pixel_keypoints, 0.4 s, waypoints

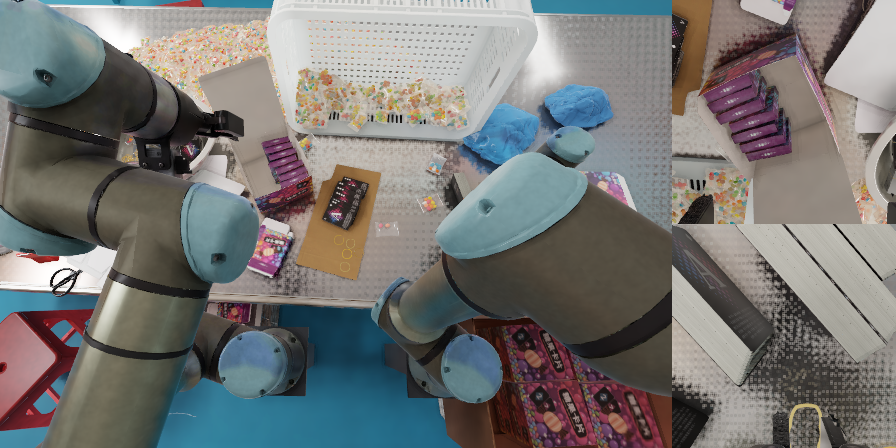R 447 -36 869, 1 37 93, 64 71 -29, 19. L -220 -156 534, 2 -10 100, -100 1 2, 88. Camera 852, -2 -37 -93

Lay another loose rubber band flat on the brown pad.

R682446478653468483666486480
